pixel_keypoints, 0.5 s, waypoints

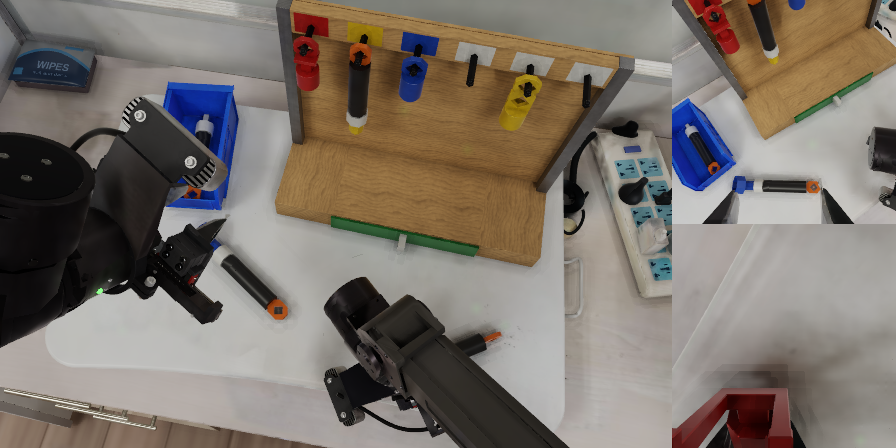R 103 197 790, 23 31 92, -37 -85 38, 26. L -116 -11 480, 44 -29 85, 75 63 -17, 43. Camera 817, 0 -41 -91

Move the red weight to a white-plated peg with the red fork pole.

R570689436577711457572688443 L248549499395516498334435500
